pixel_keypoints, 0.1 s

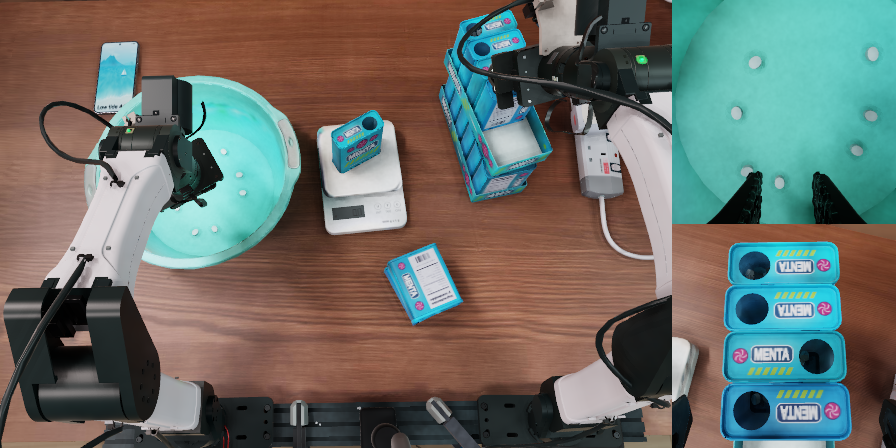R 252 -208 758, -16 -30 94, 96 -27 8, 88. L -222 -62 860, -11 7 99, 86 -49 13, 23. Camera 903, -2 -30 -95

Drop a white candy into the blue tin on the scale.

R737274500648283500726252500 L313416512346433509324450511
